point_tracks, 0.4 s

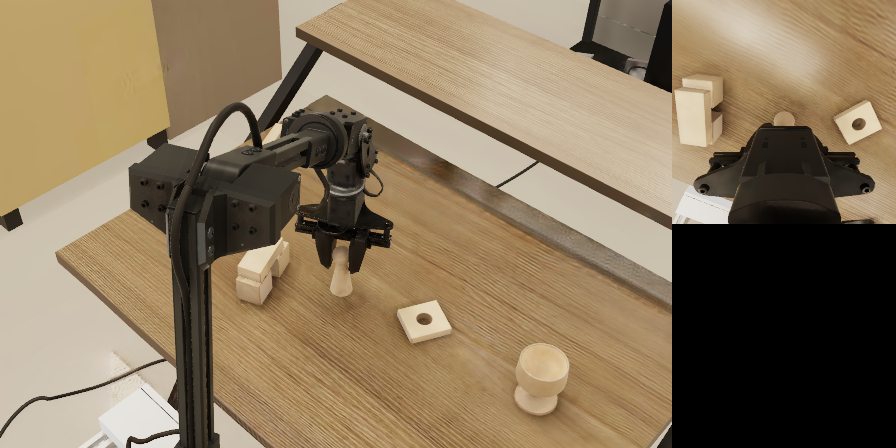R 6 33 933, -1 75 66, 97 17 -18, 19. Camera 722, 0 -74 -67
0: (344.0, 165.1, 0.854)
1: (324.2, 252.5, 0.937)
2: (360.2, 259.0, 0.930)

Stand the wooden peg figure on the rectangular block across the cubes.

0: (343.3, 161.4, 0.850)
1: (329.0, 248.9, 0.934)
2: (356.0, 253.8, 0.928)
